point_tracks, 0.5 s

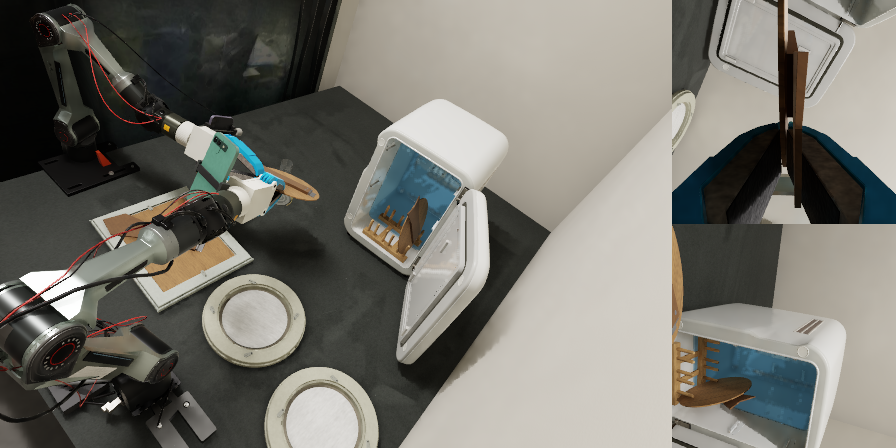R -134 -80 899, 28 -23 93, 41 -85 -34, 3. L -180 -111 924, 86 50 -14, 43 -84 -33, 3. Camera 863, 27 -67 -69
0: (250.3, 197.3, 0.788)
1: (274.3, 192.6, 0.903)
2: (277.9, 183.7, 0.895)
10: (214.9, 150.8, 0.940)
11: (259.4, 171.1, 0.920)
12: (255.8, 179.8, 0.927)

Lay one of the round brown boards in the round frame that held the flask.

0: (250.8, 196.6, 0.786)
1: (271.3, 199.3, 0.908)
2: (281.4, 175.7, 0.888)
10: (215.2, 150.4, 0.941)
11: (259.8, 170.9, 0.922)
12: (256.6, 178.5, 0.929)
